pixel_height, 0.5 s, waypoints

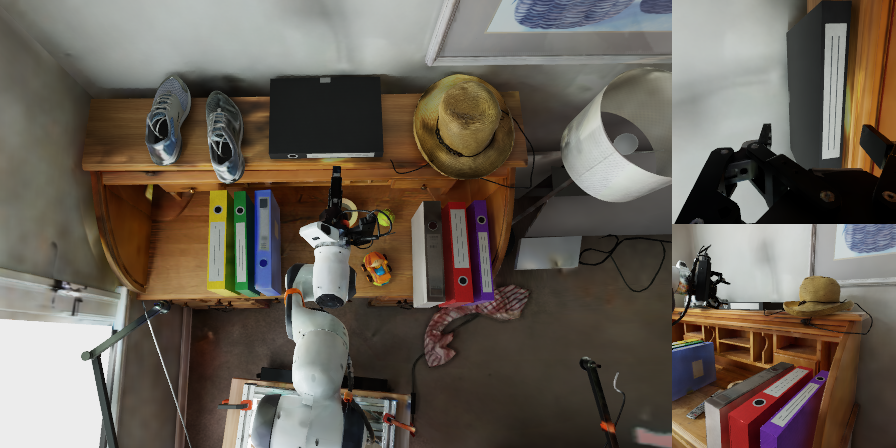R 0 1126 418, 5 17 98, -5 99 -16, 86. Camera 1794, 0 97 25, 100 0 0

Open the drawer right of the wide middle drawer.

R384249601468544518479
